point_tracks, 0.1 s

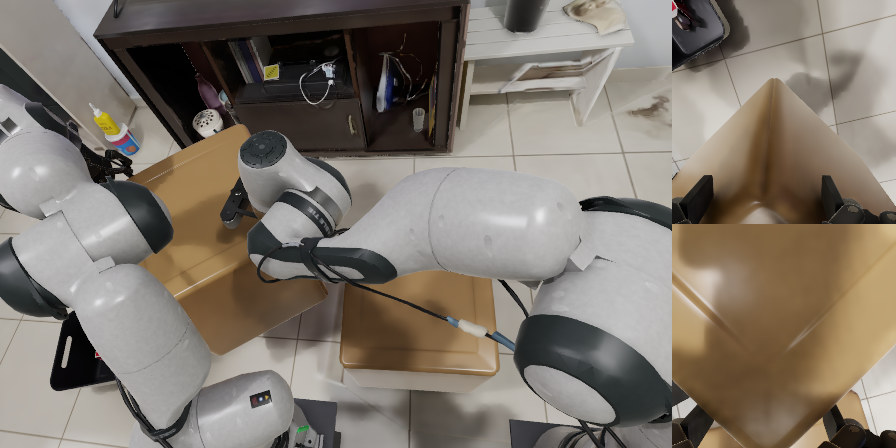R -109 35 898, -2 40 92, 34 -86 38, 89. L -531 -71 1048, 38 49 79, 33 -86 38, 89. Camera 1030, -17 -48 -86
0: (280.7, 217.1, 0.788)
1: (276.4, 262.0, 0.877)
2: (295.7, 218.8, 0.919)
10: (89.2, 168.7, 0.954)
11: (140.0, 179.0, 1.069)
12: (117.7, 214.7, 1.028)

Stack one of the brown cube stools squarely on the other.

0: (252.2, 178.6, 0.734)
1: (246.8, 225.6, 0.824)
2: (261.0, 190.5, 0.860)
10: (75.1, 149.1, 0.876)
11: (131.3, 166.9, 0.981)
12: (113.6, 196.5, 0.945)
